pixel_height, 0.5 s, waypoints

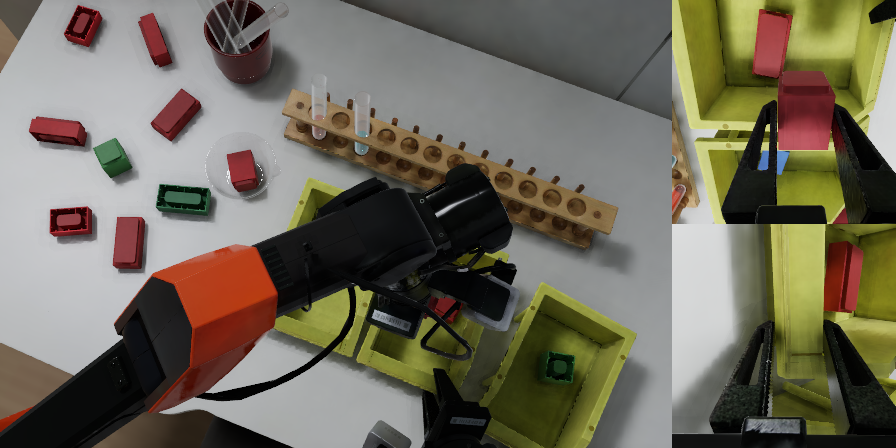R 111 893 66, -14 59 79, 25 -76 61, 27. L 88 810 154, 22 97 -4, -37 5 -93, 31. Camera 937, 0 96 28, 100 0 0

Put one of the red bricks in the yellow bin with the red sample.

R434387044500500500487 L416301108499501501489
